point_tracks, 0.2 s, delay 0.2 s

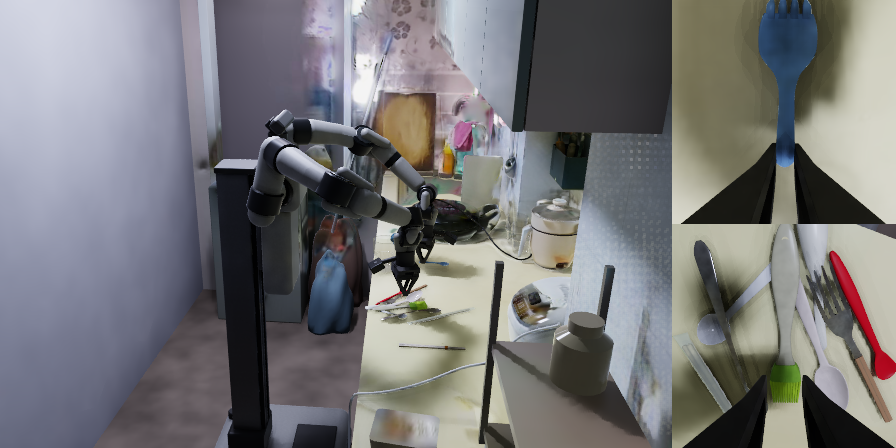R 206 200 1839, 2 93 35, -17 -35 92, 25. L 304 124 2127, -1 94 34, -28 32 -90, 13. Base. Camera 882, 0 -94 -34
0: (405.2, 253.9, 1.796)
1: (406.5, 293.8, 1.818)
2: (402.4, 287.2, 1.859)
10: (425.3, 227.2, 2.087)
11: (422.6, 261.4, 2.112)
12: (424.1, 257.9, 2.142)
base: (0.000, 0.000, 0.000)

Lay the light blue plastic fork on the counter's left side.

0: (404.0, 255.5, 1.803)
1: (405.0, 295.3, 1.825)
2: (400.8, 288.4, 1.867)
10: (424.5, 232.0, 2.094)
11: (422.0, 265.3, 2.125)
12: (422.9, 263.2, 2.143)
base: (0.000, 0.000, -0.001)
